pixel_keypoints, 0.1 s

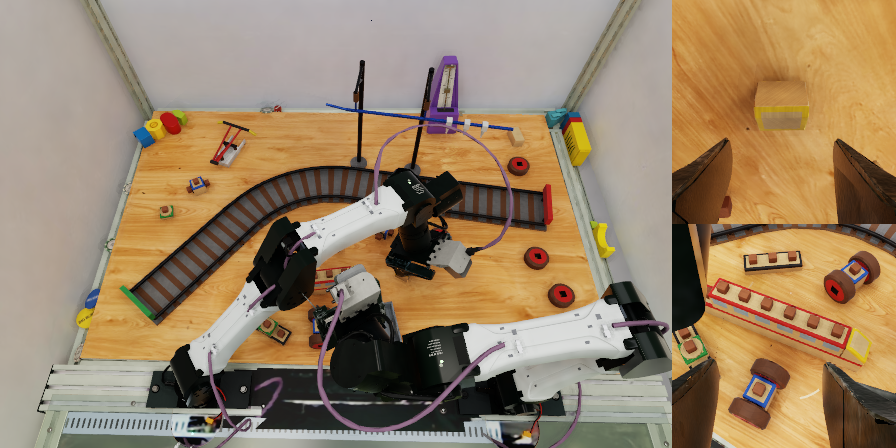R -1 126 753, -47 -58 67, 87 -43 23, 56. L 157 84 985, 29 63 72, -51 74 -44, 55. Camera 953, -2 -51 -86

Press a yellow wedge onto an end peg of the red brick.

R537699500478632499520597501 L562506495564580494581536497
